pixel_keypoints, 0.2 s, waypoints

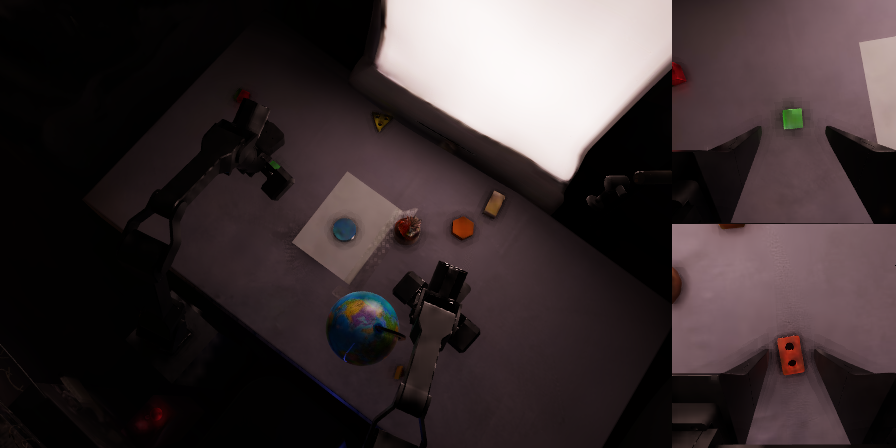R 217 180 1284, 23 4 97, 74 65 -20, 52. L -154 -127 1329, 23 7 97, 68 70 -21, 75. Camera 1297, 0 -29 -96

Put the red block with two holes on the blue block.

R597635501589612500612642502 L411400500446437499416391500
